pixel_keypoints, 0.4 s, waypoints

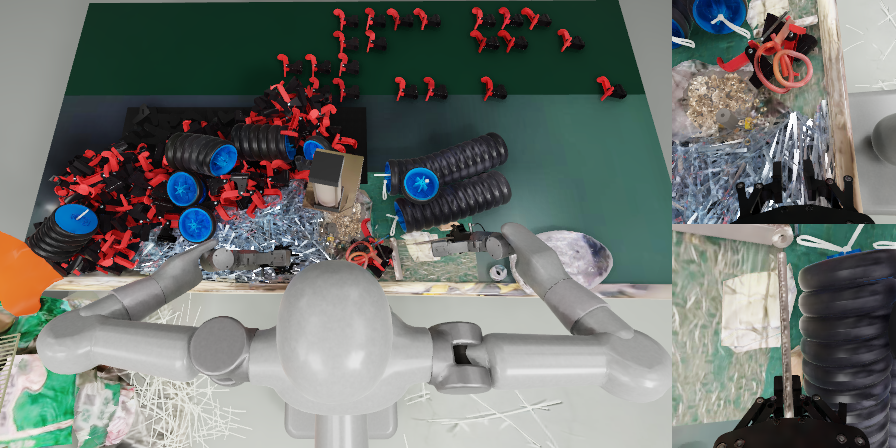R 368 43 1171, -26 -3 96, -21 -97 -9, 8. L -131 111 1140, 73 6 69, 6 99 -15, 20. Camera 1281, -1 -30 -95

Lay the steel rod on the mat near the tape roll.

R643530521628535521624528523 L425554500459565499458542501
